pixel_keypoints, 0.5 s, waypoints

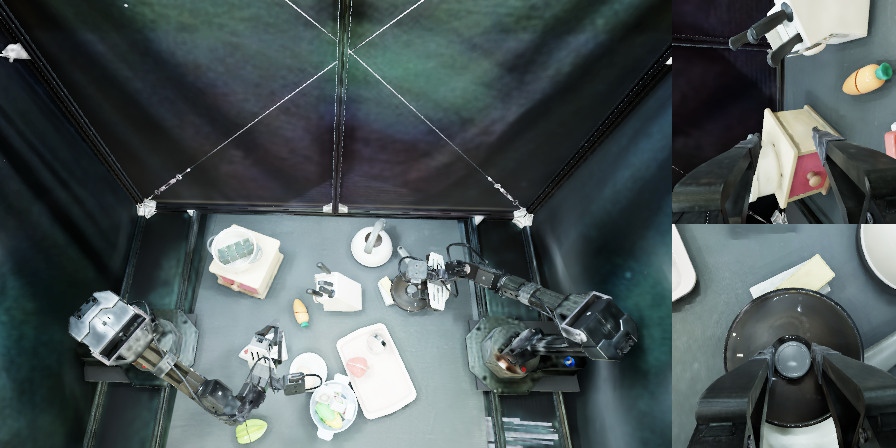R 212 184 1215, -55 32 77, 9 -89 44, 26. L -140 251 1044, 33 -63 71, 2 75 66, 40. Camera 1227, 2 -44 -90

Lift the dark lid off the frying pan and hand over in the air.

R607579486575603489575586484 L421721499442660493439644493
